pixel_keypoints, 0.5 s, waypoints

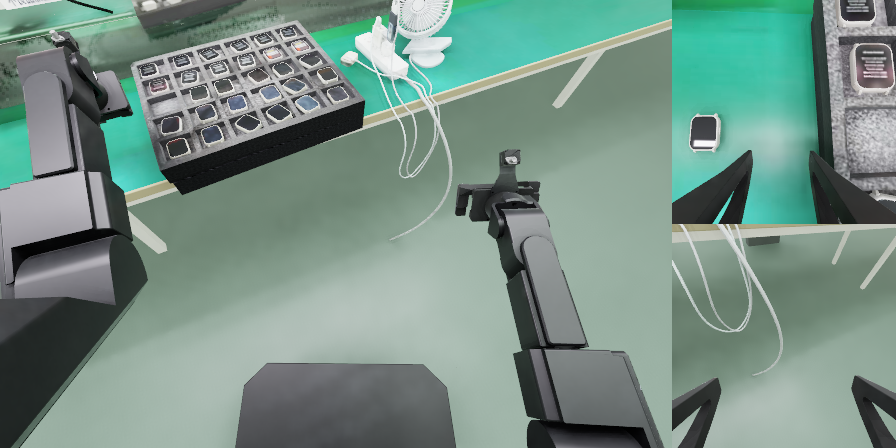R 320 -77 635, 13 -47 87, 99 -2 -16, 99. L -440 -219 594, -23 -2 97, 91 -36 21, 45. Base. Camera 428, 0 -50 -87

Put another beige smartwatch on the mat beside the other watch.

R670484500620448500679445500 L328250527362289520333301524 B500500500
